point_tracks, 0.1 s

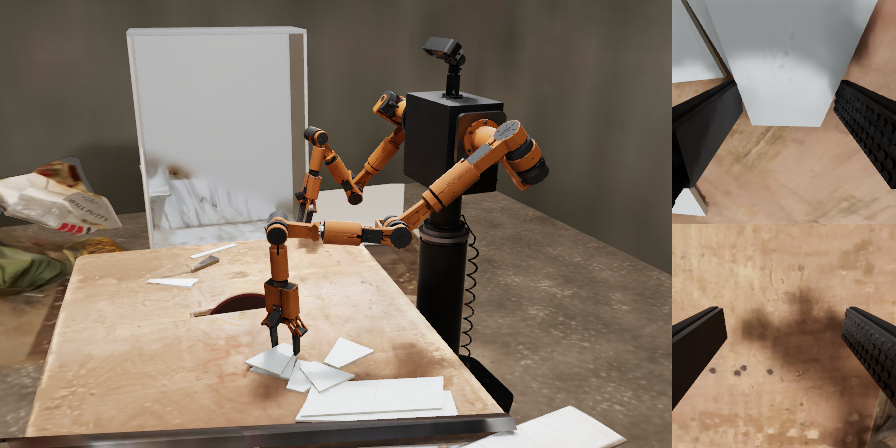R -120 3 2293, -21 95 23, -35 -29 89, 73. L -131 323 1625, 3 91 40, -87 -18 47, 59. Camera 882, 0 -94 -34
0: (309.9, 193.5, 2.266)
1: (307.2, 228.7, 2.252)
2: (299.6, 221.3, 2.335)
10: (282.8, 308.4, 1.576)
11: (273.5, 344.0, 1.643)
12: (298.6, 352.1, 1.606)

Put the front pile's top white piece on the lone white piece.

0: (309.9, 193.5, 2.265)
1: (307.2, 228.7, 2.252)
2: (299.6, 221.2, 2.334)
10: (282.8, 310.1, 1.578)
11: (271.5, 345.0, 1.648)
12: (300.8, 354.5, 1.605)
